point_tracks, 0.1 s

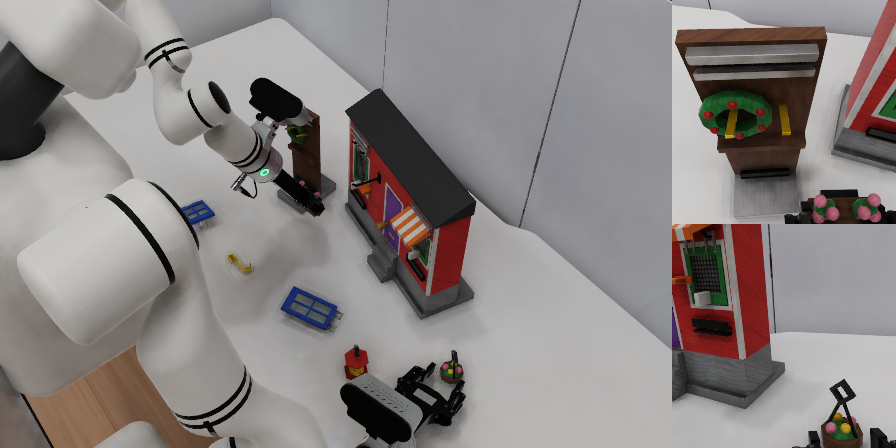R 152 221 1114, 56 -36 75, 81 44 -39, 43. L -49 -39 1297, 39 33 86, 68 52 -51, 50. Camera 989, 0 -68 -73
0: (401.1, 427.3, 1.025)
1: (424.2, 369.0, 1.127)
2: (462.6, 392.2, 1.102)
10: (273.2, 171.9, 1.194)
11: (320.6, 211.2, 1.279)
12: (292.4, 189.7, 1.315)

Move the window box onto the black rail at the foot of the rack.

0: (401.0, 427.1, 1.025)
1: (423.8, 368.7, 1.127)
2: (462.8, 392.2, 1.102)
10: (265.2, 165.2, 1.212)
11: (311.1, 203.4, 1.300)
12: (284.0, 183.6, 1.333)
